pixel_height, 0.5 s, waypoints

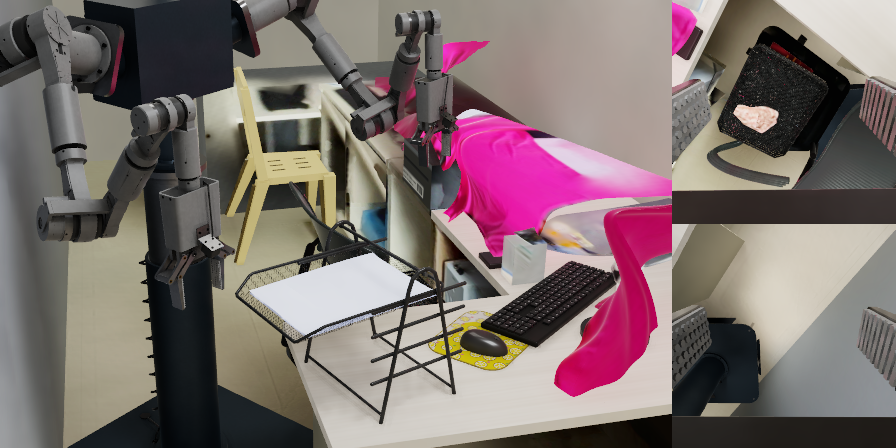R -229 733 1409, 3 100 -2, -62 0 -79, 81. L 230 725 2080, 5 100 -3, -64 1 -77, 81. Camera 1055, 0 39 92, 100 0 0

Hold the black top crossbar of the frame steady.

R199297322500500500500 L415184350486525487500
